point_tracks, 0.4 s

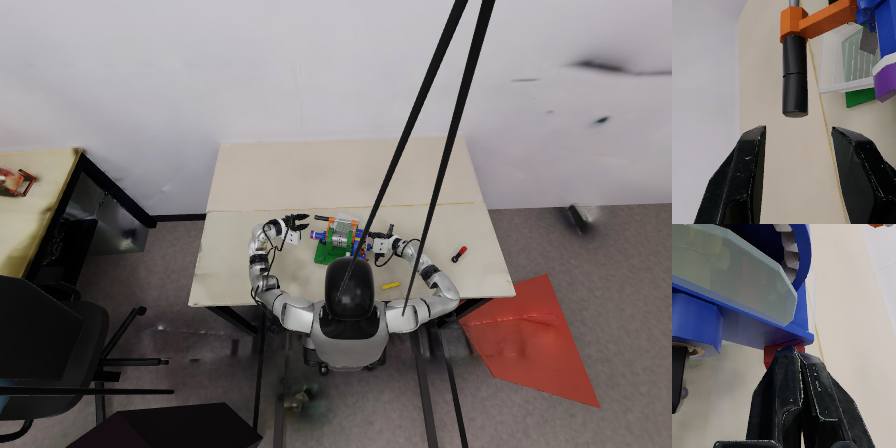R 138 41 1142, -68 -28 68, 12 -95 -27, 0. L -108 -12 1095, 81 -25 53, -8 85 52, 33. Camera 1119, -1 -49 -87
0: (398.0, 245.1, 1.060)
1: (371.8, 237.2, 1.145)
2: (372.6, 232.3, 1.139)
10: (276.3, 229.2, 1.032)
11: (306.2, 226.9, 1.109)
12: (306.6, 214.6, 1.082)

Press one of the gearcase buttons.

0: (397.5, 244.3, 1.067)
1: (371.5, 236.5, 1.151)
2: (372.3, 231.6, 1.145)
10: (276.4, 229.2, 1.032)
11: (306.2, 226.8, 1.109)
12: (306.6, 214.7, 1.082)
